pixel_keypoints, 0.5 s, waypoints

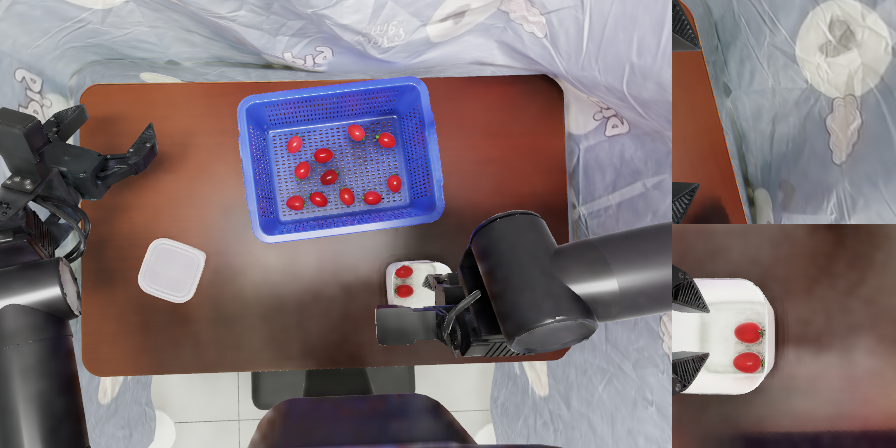R 170 130 677, -3 3 100, -4 -100 3, 35. L -344 -177 619, 17 -76 62, 96 26 5, 103. Camera 788, 3 -2 -100

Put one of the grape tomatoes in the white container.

R592607573574600561574584560
